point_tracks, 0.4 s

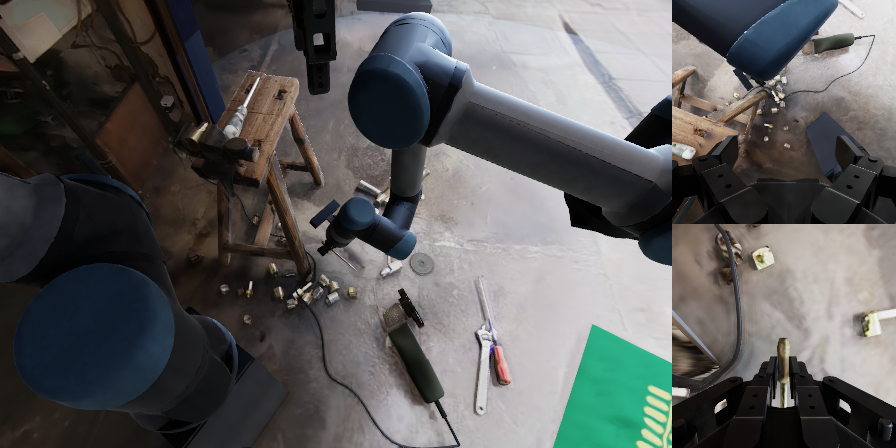R -20 66 991, -25 32 91, 68 -62 40, 11. L -28 -179 359, 0 57 82, 22 80 -55, 85. Camera 506, 0 -55 -83
0: (339.6, 233.9, 0.881)
1: (326.1, 248.7, 0.985)
2: (333.0, 242.2, 0.997)
10: (301.1, -81.3, 0.260)
11: (320.2, 90.6, 0.330)
12: (303.2, 40.6, 0.388)

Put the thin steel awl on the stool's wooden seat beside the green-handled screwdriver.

0: (337.4, 202.7, 0.774)
1: (325.2, 219.9, 0.883)
2: (331.1, 216.2, 0.890)
